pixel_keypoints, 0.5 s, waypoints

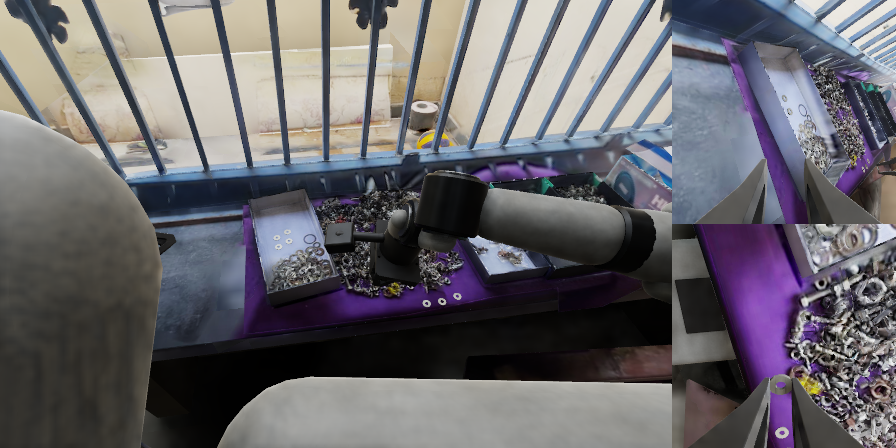R 74 92 563, -20 61 77, 9 -77 63, 13. L -284 31 553, 63 -24 74, 66 -33 -67, 23. Base. Camera 549, 1 -69 -72

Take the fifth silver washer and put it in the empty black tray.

R460515554430567546433546533 L264571529348530528341539521 B500500500
